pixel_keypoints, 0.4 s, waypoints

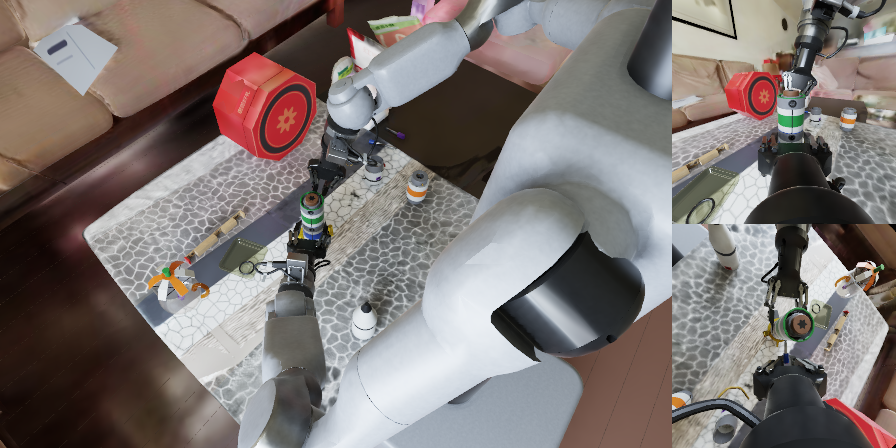R -49 -68 1111, -27 60 75, -96 -23 -16, 12. L -56 -5 1090, 12 -63 77, 99 11 -7, 56. Camera 992, 0 -58 -82

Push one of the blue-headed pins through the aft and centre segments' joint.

R492419491484471489476468491 L471543499486494500472493497
